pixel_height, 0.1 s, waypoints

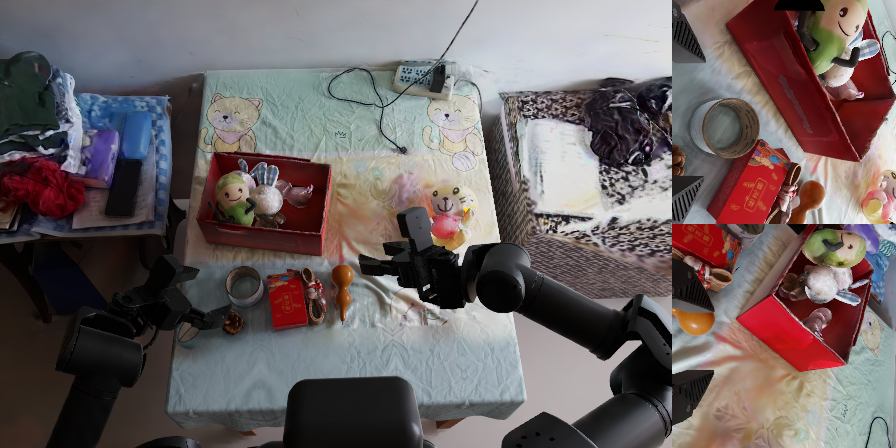R 89 1140 473, -47 75 47, 84 21 51, 56. L -247 1183 409, 47 75 47, 70 1 -72, 100. Camera 1280, 1 90 43, 100 -1 0

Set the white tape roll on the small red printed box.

R375255140500500501499 L226287087496514503501
